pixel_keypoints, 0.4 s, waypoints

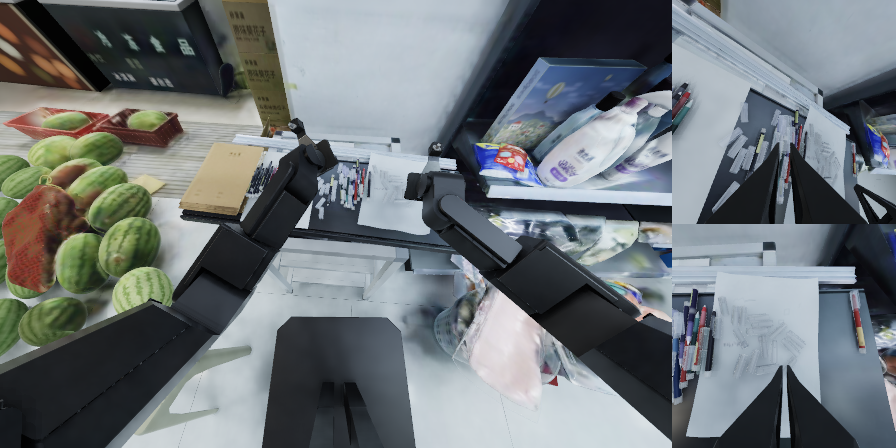R 234 -101 583, 10 -14 98, 99 14 -8, 4. L -24 -184 580, 32 -33 89, 83 -35 -43, 11. Base. Camera 531, 1 -48 -88

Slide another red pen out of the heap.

R577446487559446490570449490 L461399516486388507480395503 B500500501
